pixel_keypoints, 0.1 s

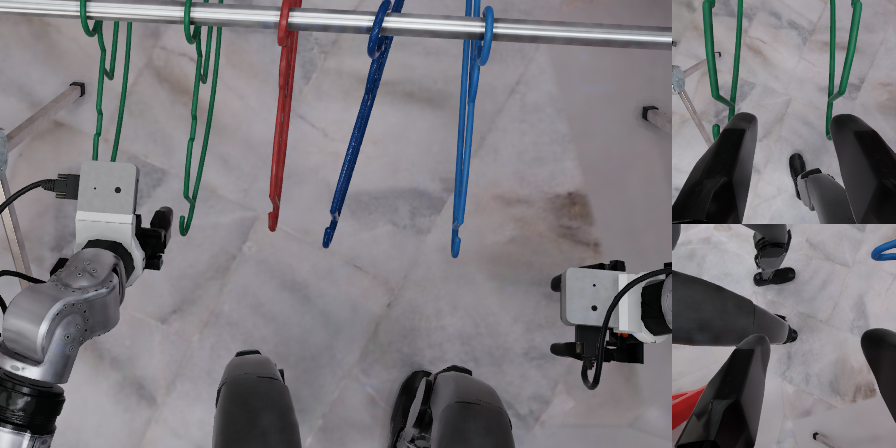R 222 90 939, -61 13 78, 7 -97 22, 49. L -199 -12 959, 6 -44 90, 100 10 -2, 41. Camera 1706, 0 -20 -98

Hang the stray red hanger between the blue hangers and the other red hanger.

R834626500725695500726582501 L290572501350488501295480501
